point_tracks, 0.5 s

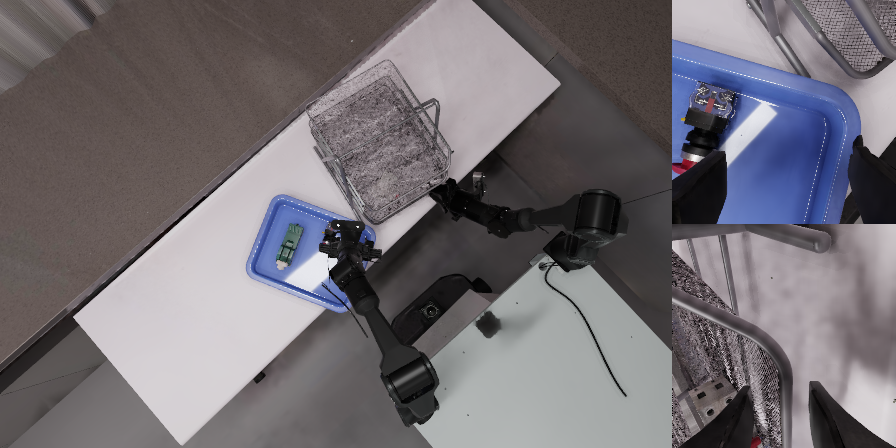R 278 -95 1266, -68 -42 60, 30 59 75, 30. L 43 48 1185, 9 -26 96, 99 11 -6, 67. Camera 1288, 0 -14 -99
0: (468.9, 207.3, 1.194)
1: (431.7, 185.1, 1.248)
2: (434.0, 196.4, 1.285)
10: (349.2, 256.6, 1.070)
11: (368.0, 243.5, 1.183)
12: (335.8, 240.0, 1.188)

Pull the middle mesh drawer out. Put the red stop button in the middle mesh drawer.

0: (476.6, 213.2, 1.170)
1: (438.5, 190.2, 1.225)
2: (440.8, 202.0, 1.263)
10: (321.9, 262.6, 1.086)
11: (347.6, 249.0, 1.192)
12: (317.9, 238.1, 1.199)
